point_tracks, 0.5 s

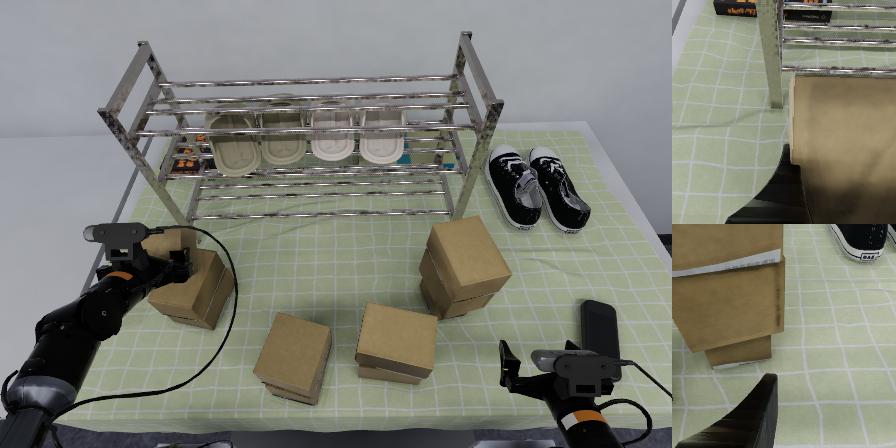R 335 207 599, 6 -42 90, 100 -1 -7, 100. L -303 55 639, -1 -28 96, 100 -3 0, 67. Camera 749, -3 -58 -82
0: (577.0, 412.7, 0.491)
1: (500.4, 347.7, 0.603)
2: (574.9, 348.7, 0.595)
10: (128.2, 284.6, 0.524)
11: (189.5, 253.9, 0.639)
12: (140.8, 255.5, 0.639)

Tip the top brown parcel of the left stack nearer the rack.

0: (609.1, 365.7, 0.481)
1: (533.3, 327.5, 0.611)
2: (614.3, 337.2, 0.583)
10: (143.0, 305.2, 0.550)
11: (190.2, 248.0, 0.641)
12: (142.7, 252.1, 0.641)
